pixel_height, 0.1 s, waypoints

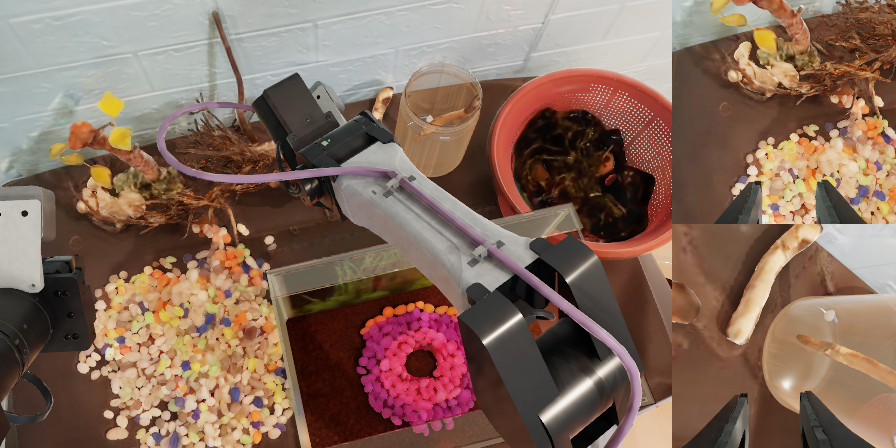R 46 669 378, 33 74 58, 67 -62 41, 21. L -247 519 172, -3 72 69, 100 0 5, 22. Camera 754, 0 92 38, 100 0 0

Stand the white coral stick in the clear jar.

R369151069512514521499 L062269235500500500501
